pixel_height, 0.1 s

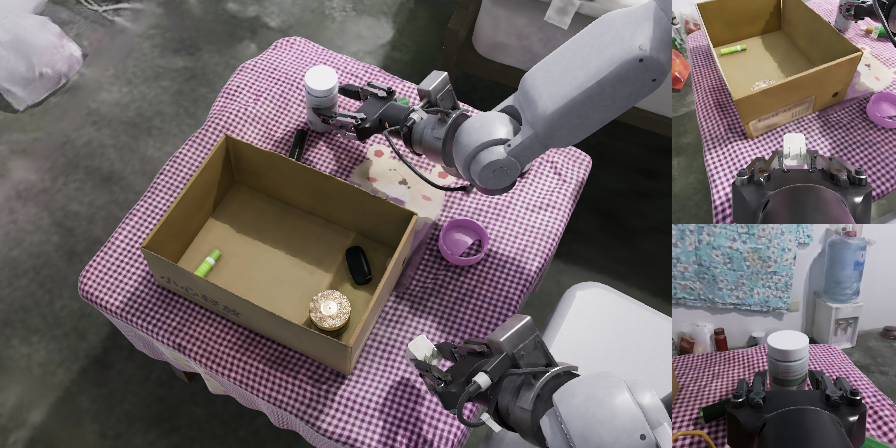R -18 811 707, -74 34 58, 62 0 79, 50. L 107 804 292, -40 77 51, 79 0 62, 26. Camera 869, 0 86 51, 100 0 0

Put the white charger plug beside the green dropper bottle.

R326102052500501500486 L424356065500500500486
